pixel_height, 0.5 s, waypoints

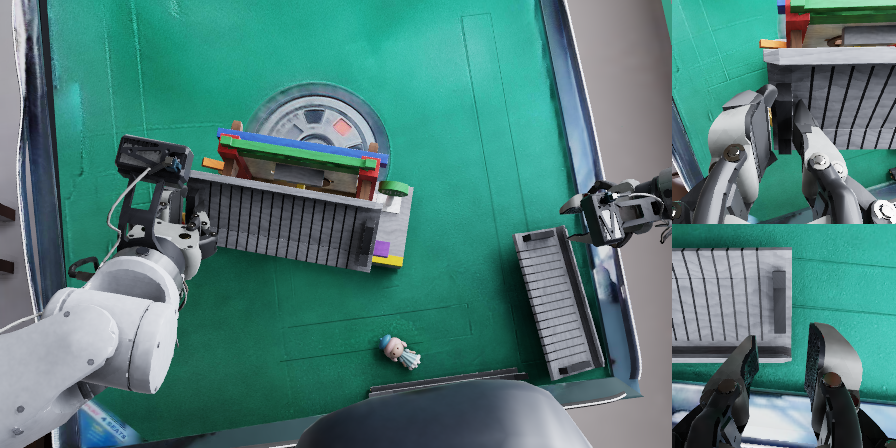R 352 1089 190, -71 69 -15, -22 -1 98, 34. L -166 822 161, 10 79 61, 98 1 -17, 10. Camera 1147, 0 98 17, 100 0 0

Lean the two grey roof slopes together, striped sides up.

R545234031499499500498 L191210325500500500490
